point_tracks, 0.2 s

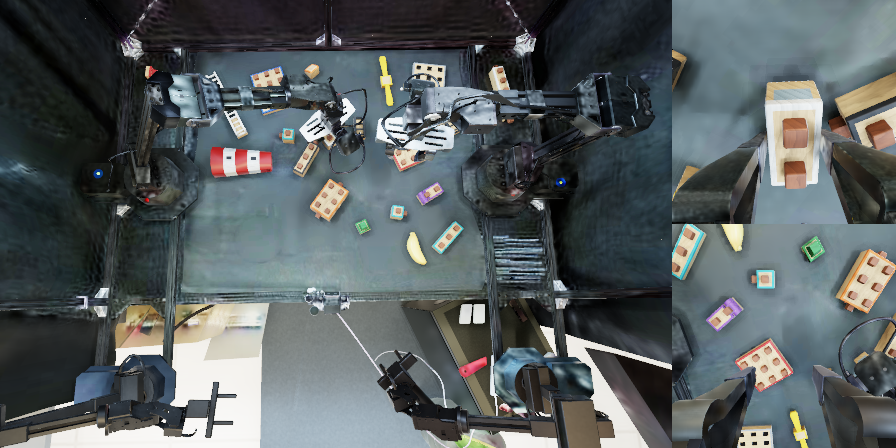R 152 -152 841, -3 19 98, -99 -15 0, 47. L -29 -251 1066, -4 20 98, -80 59 -15, 31. Camera 1035, 1 -19 -98
0: (417.3, 132.0, 0.723)
1: (419.4, 157.5, 0.840)
2: (389.6, 153.0, 0.841)
10: (326.6, 114.1, 0.948)
11: (318.5, 139.6, 1.062)
12: (332.9, 129.7, 1.070)

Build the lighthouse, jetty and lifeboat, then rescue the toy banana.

0: (427.6, 130.9, 0.726)
1: (428.6, 156.4, 0.844)
2: (398.3, 151.7, 0.844)
10: (329.6, 117.0, 0.912)
11: (324.3, 141.8, 1.027)
12: (335.5, 133.4, 1.032)
